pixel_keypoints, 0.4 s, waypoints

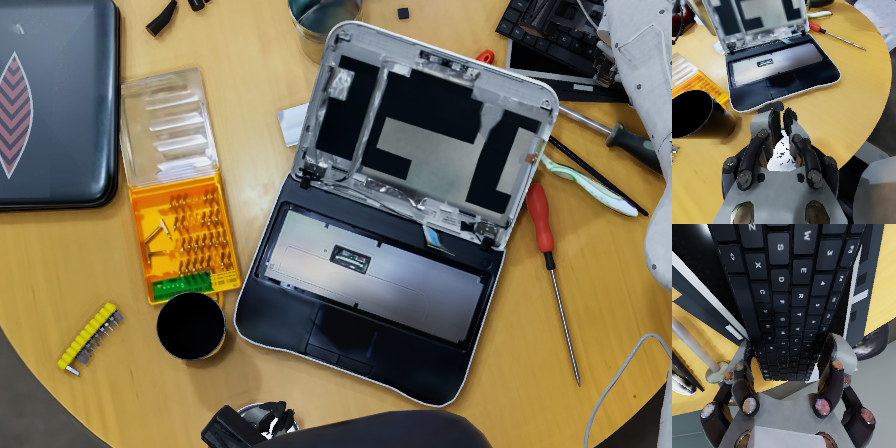R 355 -223 1297, 12 0 99, 45 -89 -6, 94. L -61 211 1141, 56 -63 54, 78 62 -10, 0. Camera 1248, 0 -21 -98

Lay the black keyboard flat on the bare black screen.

R796210502762289501798184502
